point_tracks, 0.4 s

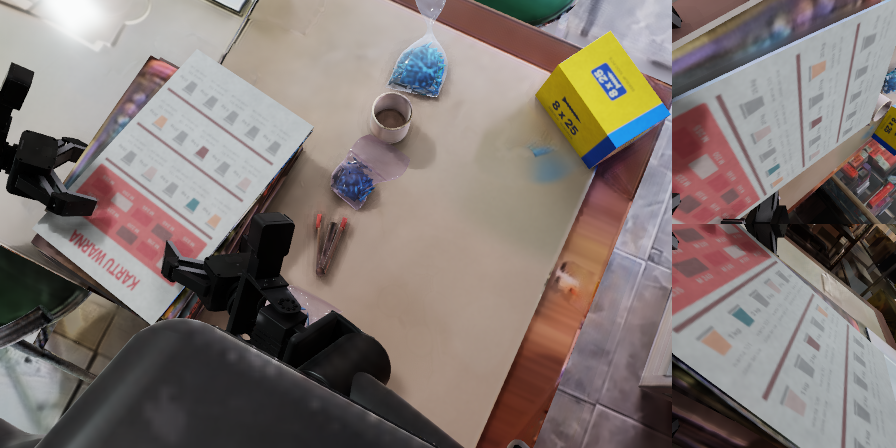R -186 22 895, -55 -53 65, 78 -6 62, 107. L -324 -54 911, 85 26 46, 22 62 -75, 107. Camera 934, 0 -23 -97
0: (240.7, 291.7, 0.818)
1: (158.2, 243.1, 0.856)
2: (241.7, 236.6, 0.934)
10: (14.7, 159.9, 0.855)
11: (104.2, 213.1, 0.863)
12: (108.4, 161.0, 0.958)

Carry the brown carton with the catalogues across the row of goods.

0: (225.0, 291.6, 0.797)
1: (136.8, 242.0, 0.826)
2: (222.8, 229.5, 0.908)
10: (27.5, 168.6, 0.849)
11: (113.3, 224.5, 0.845)
12: (125.6, 169.0, 0.941)
